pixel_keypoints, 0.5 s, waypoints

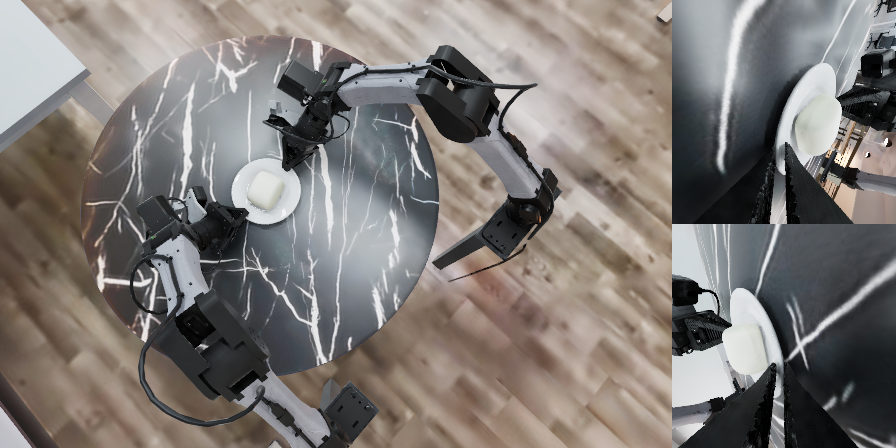R -109 -134 950, -51 69 51, 46 -29 84, 10. L -206 -21 924, 51 -37 78, 46 -65 -61, 11. Camera 910, 0 -24 -97

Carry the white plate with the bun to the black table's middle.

R478349499447416492458411505 L367518500411476495405497504
